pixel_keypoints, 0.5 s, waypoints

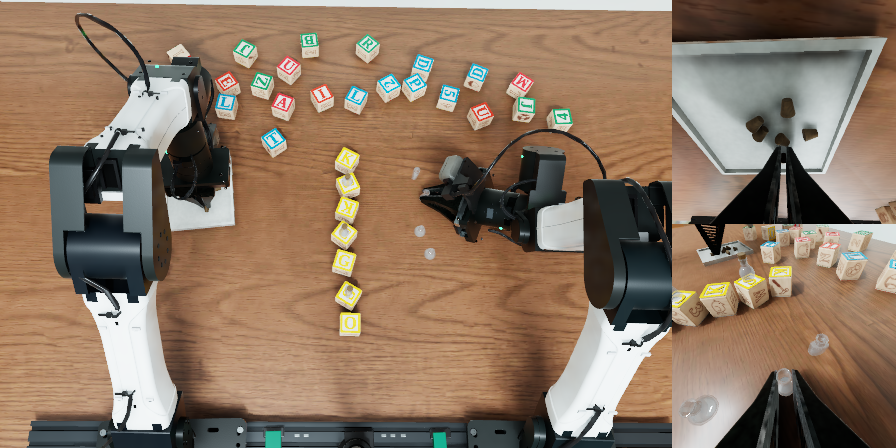R 150 -44 935, -84 -19 52, 40 -85 34, 14. L -208 -37 923, 1 54 84, 100 -6 3, 7. Camera 877, 2 -34 -94

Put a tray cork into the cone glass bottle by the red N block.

R668473484591465486597441484 L354391495376464495362465495
